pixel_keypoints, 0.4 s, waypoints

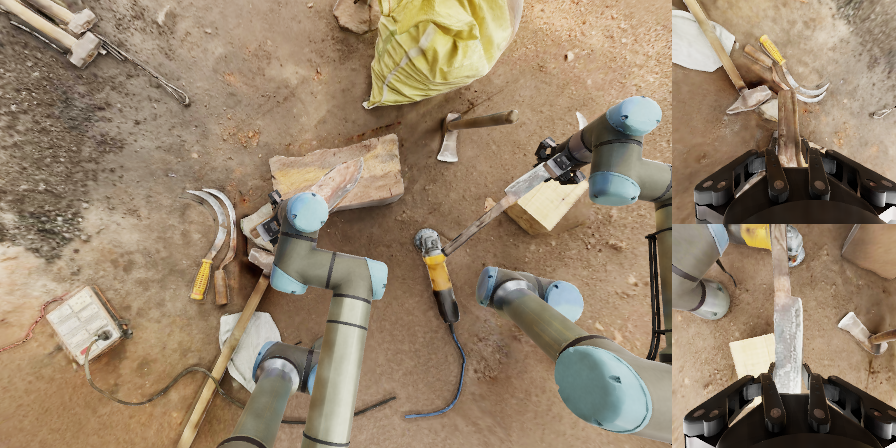R 580 -148 913, 6 17 98, -56 -81 17, 46. L -151 -23 905, -33 -1 94, -51 -84 -19, 41. Camera 1115, 0 -10 -100

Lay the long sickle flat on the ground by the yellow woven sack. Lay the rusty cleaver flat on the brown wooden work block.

R763338525736374526730364518 L485467534473450528474460522
